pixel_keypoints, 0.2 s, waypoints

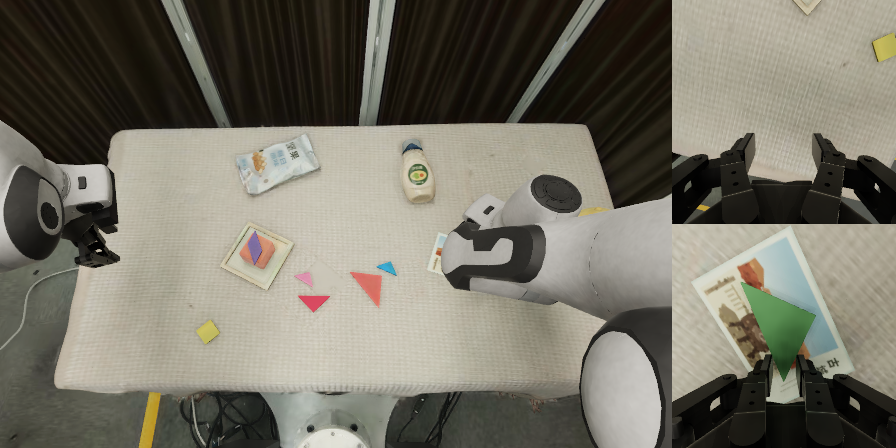R 306 92 863, 1 41 91, 74 -61 27, 21. L -408 34 737, 2 41 91, 28 87 -39, 51. Camera 850, -1 -41 -91

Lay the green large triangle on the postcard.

R664533501641568504646560497 L235485501277554501274502500
